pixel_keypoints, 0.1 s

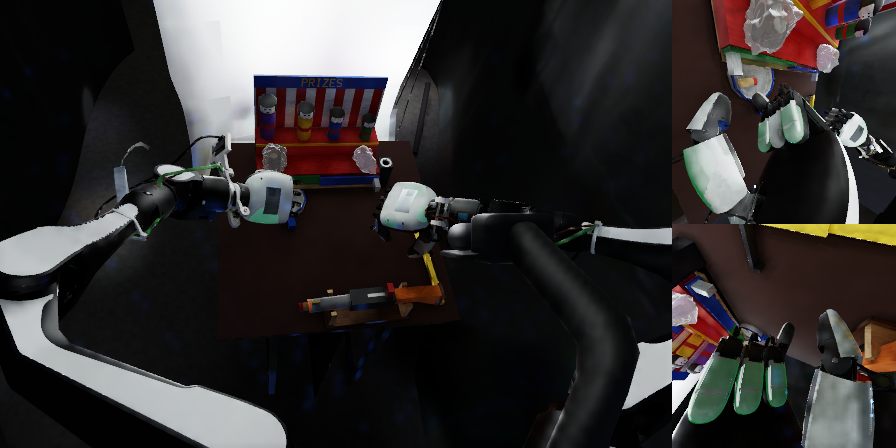R 128 38 888, -35 82 46, 83 50 -24, 37, tips 45 103 69, 47 42 74, 21 76 6, 35 73 -11, 48 72 -25. L -149 -49 900, -16 30 94, 98 -3 18, 32, tips 31 -100 73, 31 -41 76, 20 -73 13, 36 -71 1, 49 -73 -16. Camera 800, 13 -54 -83

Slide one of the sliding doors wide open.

R598444510561514506590528520t500500500i500500500l500500500 L429429501440464500418465502t500501500i500499500
